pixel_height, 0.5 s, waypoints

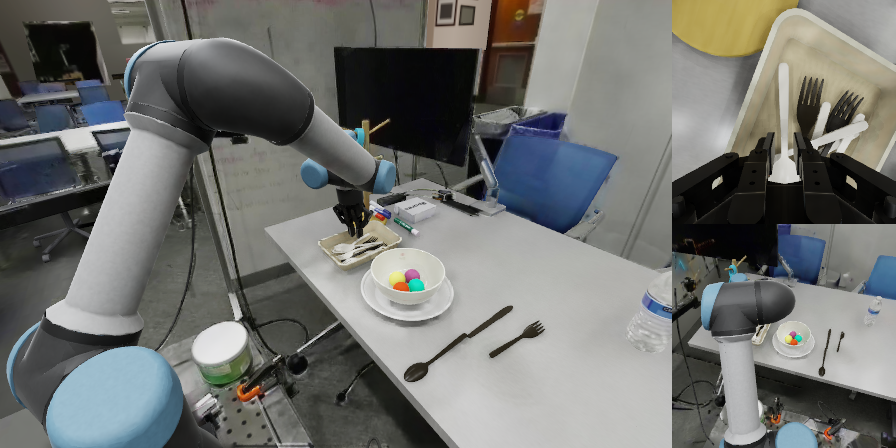R 32 522 880, 10 99 1, 82 -7 -57, 18. Camera 575, -3 49 87, 100 5 0

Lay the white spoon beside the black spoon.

R357237030500500500499
